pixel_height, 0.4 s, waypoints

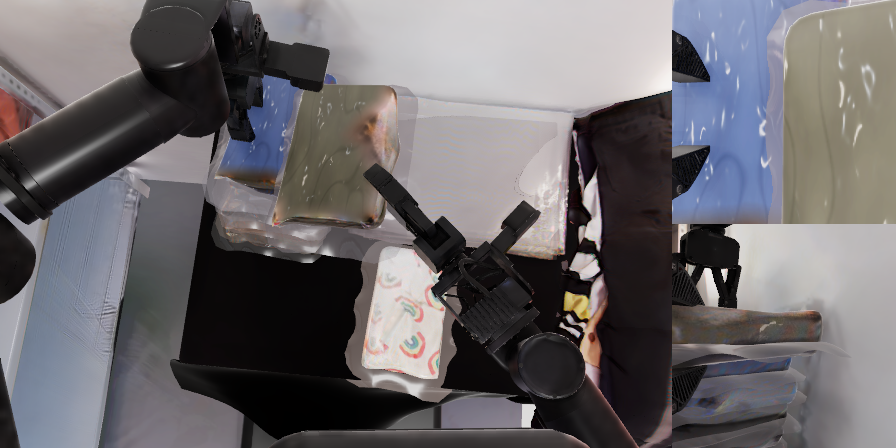R 59 726 245, -62 16 77, 21 98 -4, 42. L -137 765 360, -1 100 -1, -18 -1 -98, 50. Camera 1044, 0 97 24, 100 0 0

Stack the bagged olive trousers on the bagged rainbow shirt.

R413219309500500500458 L250119279500500500499
